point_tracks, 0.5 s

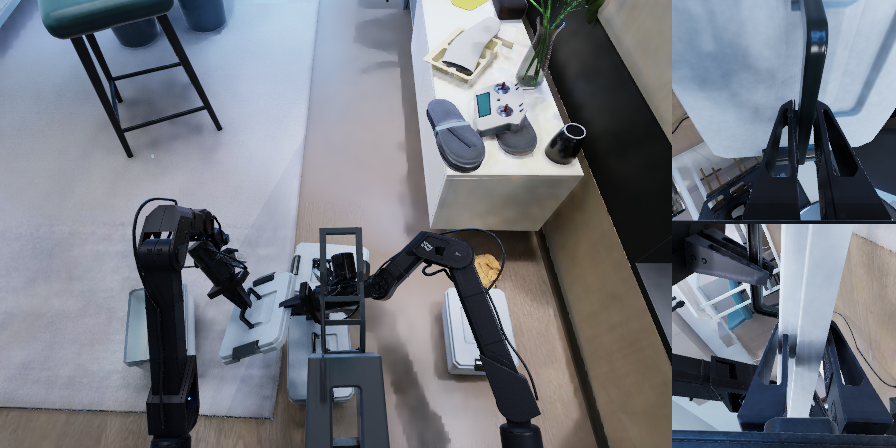R -124 207 1010, -93 24 27, 36 73 58, 19. L -223 199 1013, 55 78 30, 82 -44 -37, 9. Camera 1291, -2 -53 -85
0: (330.7, 297.7, 0.978)
1: (282.5, 302.2, 0.999)
2: (289.3, 311.9, 1.022)
10: (215.9, 267.8, 0.977)
11: (250.8, 301.8, 1.007)
12: (242.2, 306.0, 1.018)

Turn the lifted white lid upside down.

0: (330.6, 297.7, 0.978)
1: (284.2, 304.5, 1.006)
2: (287.7, 309.4, 1.018)
10: (216.0, 267.8, 0.977)
11: (254.6, 300.0, 1.003)
12: (238.6, 307.9, 1.022)
